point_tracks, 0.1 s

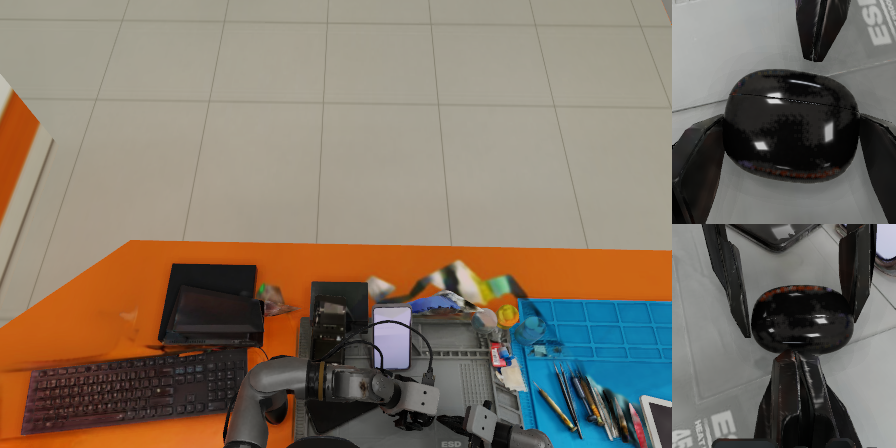R 208 381 971, -80 -4 60, 38 -81 45, 0. L 169 369 990, 65 48 58, -23 86 -46, 61. Camera 1066, -1 -47 -88
0: (504.9, 438.2, 0.899)
1: (441.5, 425.2, 0.966)
2: (444.4, 415.1, 0.975)
10: (385.2, 392.8, 0.920)
11: (418.1, 431.6, 0.972)
12: (424.3, 389.6, 1.008)

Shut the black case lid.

0: (505.9, 437.6, 0.897)
1: (442.3, 423.9, 0.965)
2: (445.2, 413.7, 0.973)
10: (385.2, 392.7, 0.920)
11: (418.5, 428.6, 0.974)
12: (423.9, 392.4, 1.006)
